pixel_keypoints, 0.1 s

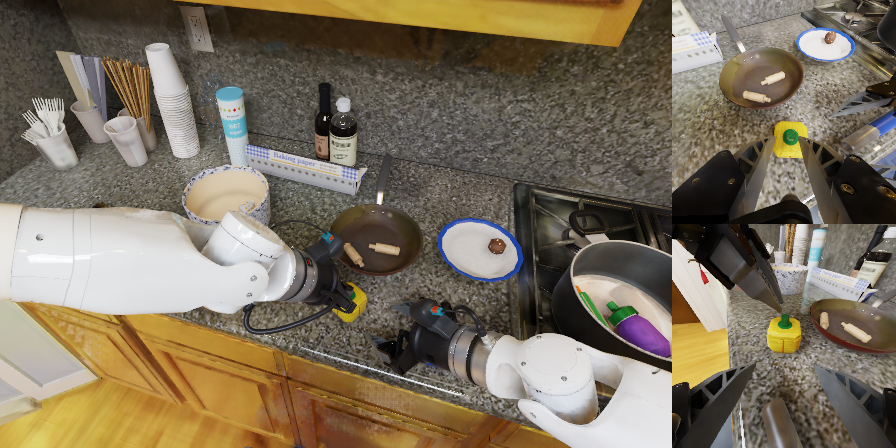R 85 174 689, -62 -6 79, 68 -53 50, 69. L 7 115 695, 44 25 86, 70 51 -50, 30. Camera 668, 0 -69 -72

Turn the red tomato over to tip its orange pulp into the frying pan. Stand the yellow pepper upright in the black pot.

R600671499528672497562619503 L451581482506612475469569501
